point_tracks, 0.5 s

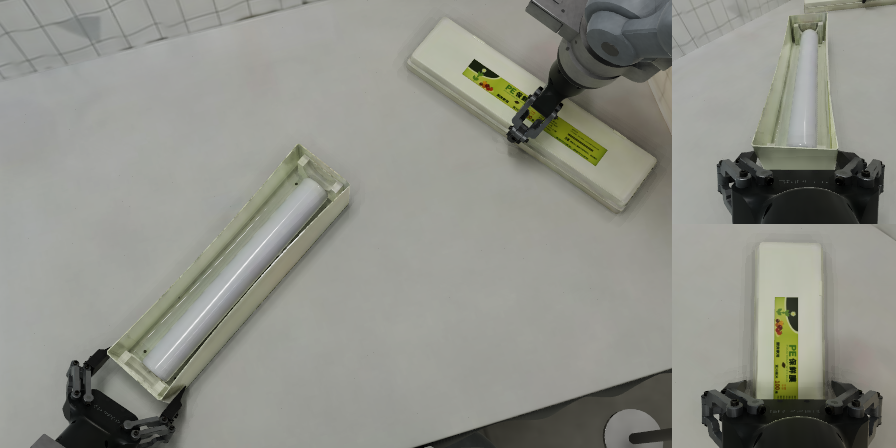R 255 -147 1093, -12 19 97, 62 -75 22, 100. L -218 168 990, 35 -46 82, 83 55 -4, 92. Camera 1021, 0 -29 -96
0: (566.5, 78.6, 0.976)
1: (504.4, 145.2, 1.080)
2: (556.8, 78.5, 1.106)
10: (92.7, 433.2, 0.892)
11: (190.8, 392.2, 0.988)
12: (113.0, 339.7, 0.992)

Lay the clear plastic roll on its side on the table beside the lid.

0: (543.5, 70.1, 0.903)
1: (485.5, 149.8, 1.003)
2: (526.4, 68.2, 1.034)
10: (92.8, 433.5, 0.892)
11: (176.4, 382.7, 0.988)
12: (127.3, 349.5, 0.991)
